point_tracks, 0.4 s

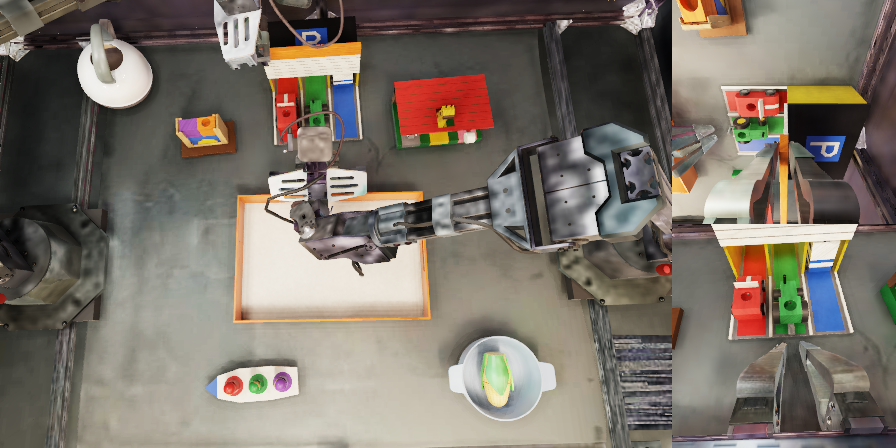R -30 -125 738, -4 -69 73, 100 -6 -1, 14. L -111 -267 669, 27 19 94, -7 -97 22, 8. Camera 725, -2 -22 -98
0: (318.8, 195.6, 0.651)
1: (308.5, 151.5, 0.738)
2: (328.2, 150.3, 0.738)
10: (224.6, -1.1, 0.556)
11: (264.4, 44.0, 0.672)
12: (264.9, 59.8, 0.665)

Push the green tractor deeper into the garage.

0: (319.9, 186.5, 0.660)
1: (308.9, 143.6, 0.747)
2: (327.7, 142.3, 0.747)
10: (224.6, -1.0, 0.556)
11: (264.3, 46.3, 0.671)
12: (264.7, 57.7, 0.666)
